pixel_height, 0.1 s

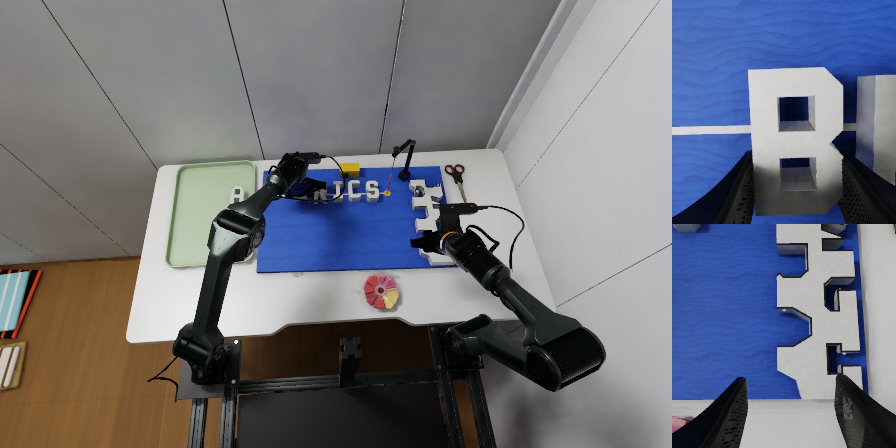R 263 885 436, -2 85 53, 100 -1 5, 50. L -110 1008 652, -1 96 27, 100 -1 5, 40. Camera 1057, 0 88 47, 100 0 0

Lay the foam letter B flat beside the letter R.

R442242171497499501499 L302196035500501500479
